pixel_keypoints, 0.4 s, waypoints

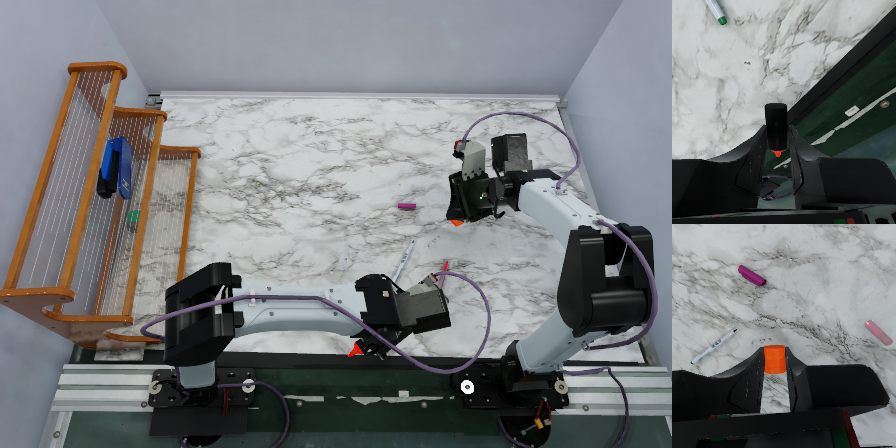R 260 -23 1017, -43 3 90, 85 -33 42, 25. L 75 213 884, 17 22 96, 60 75 -28, 25. Camera 951, 0 -49 -87

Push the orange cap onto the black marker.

R635470473584489462590489456 L528663452550639460546625447
